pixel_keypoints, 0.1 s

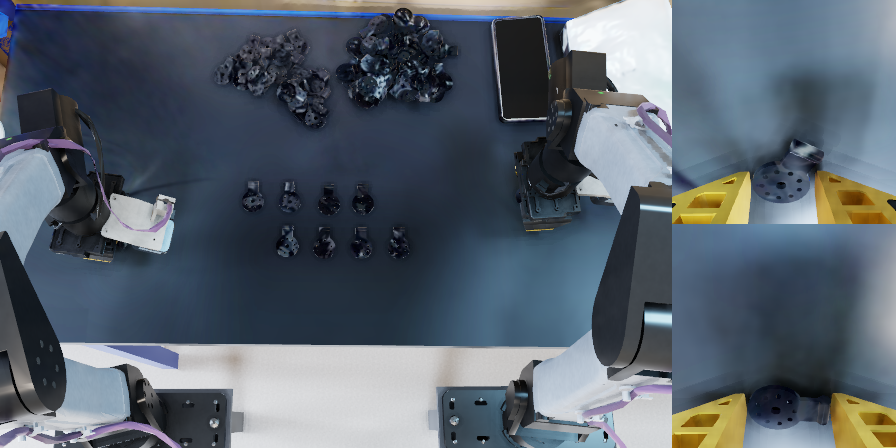R 256 -33 885, 0 28 96, 6 96 -28, 40. L -292 11 874, 0 29 96, -15 95 -28, 28. Camera 854, 0 -28 -96

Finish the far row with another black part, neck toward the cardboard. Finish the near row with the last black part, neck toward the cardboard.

R727409477695432479700484483 L236466475268527482275487477
